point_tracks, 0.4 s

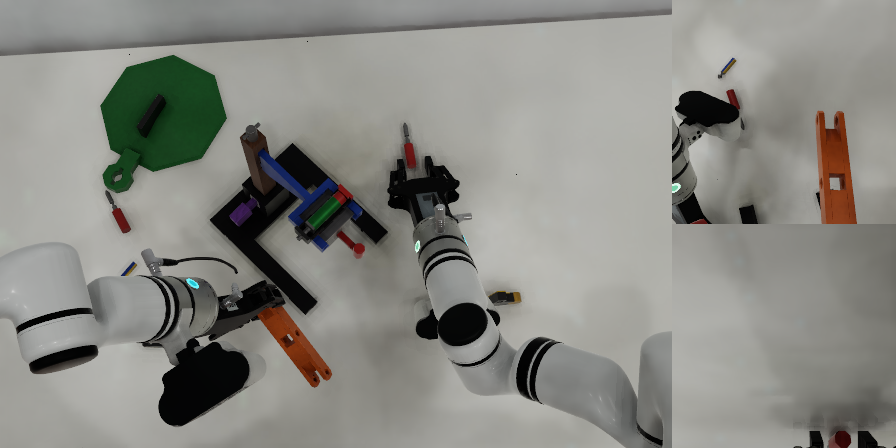R 103 -72 1088, -10 -60 79, -99 12 -4, 29. L -79 90 921, 42 -2 91, -77 52 37, 23. Camera 1038, 0 -29 -96
0: (433.5, 223.8, 0.992)
1: (434.1, 166.5, 1.089)
2: (396.6, 170.7, 1.087)
10: (203.2, 318.4, 0.812)
11: (250.2, 314.5, 0.929)
12: (278.9, 296.0, 0.914)

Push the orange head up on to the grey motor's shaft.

0: (431.5, 220.9, 0.997)
1: (426.1, 164.7, 1.093)
2: (400.9, 167.6, 1.092)
10: (203.1, 318.5, 0.812)
11: (257.7, 309.7, 0.925)
12: (271.2, 301.0, 0.918)
